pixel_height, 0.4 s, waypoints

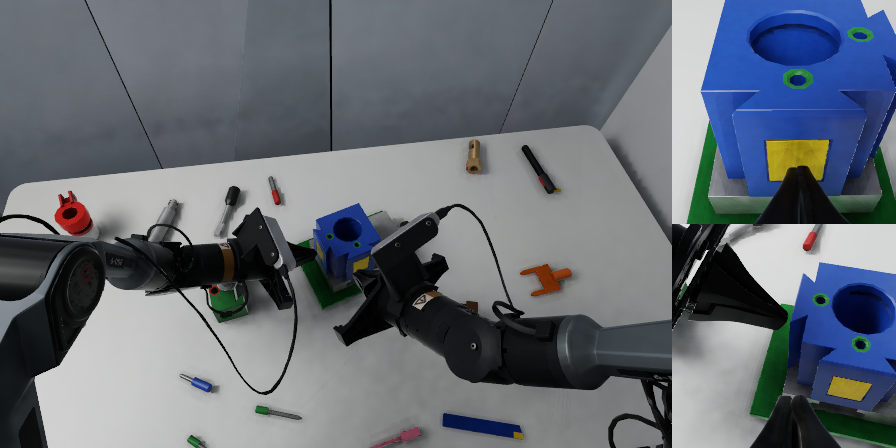R 36 562 285, -47 61 64, 80 -1 61, 0. L -45 637 365, 81 47 36, 41 -2 -91, 0. Camera 710, 0 83 55, 100 0 0

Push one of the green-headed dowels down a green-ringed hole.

R363280147 L299261065499499504500
